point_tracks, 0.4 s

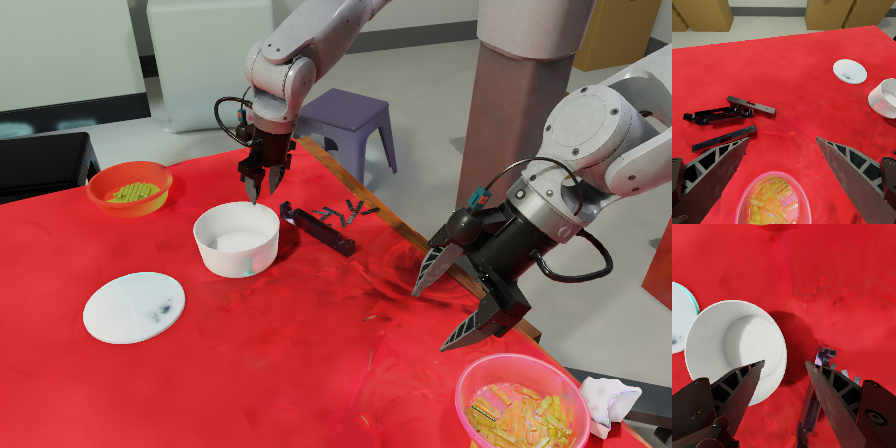R -137 -55 1071, -18 78 60, 53 -43 73, 49. L 112 105 632, -58 72 38, -25 -59 77, 83. Camera 683, 0 -80 -59
0: (270.5, 139.6, 0.999)
1: (251.9, 202.3, 1.046)
2: (274.4, 187.8, 1.096)
10: (511.1, 241.2, 0.587)
11: (419.7, 286.4, 0.671)
12: (454.9, 352.9, 0.592)

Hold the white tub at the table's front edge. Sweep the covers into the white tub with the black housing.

0: (266.5, 139.0, 1.000)
1: (247.4, 201.8, 1.045)
2: (270.0, 187.0, 1.097)
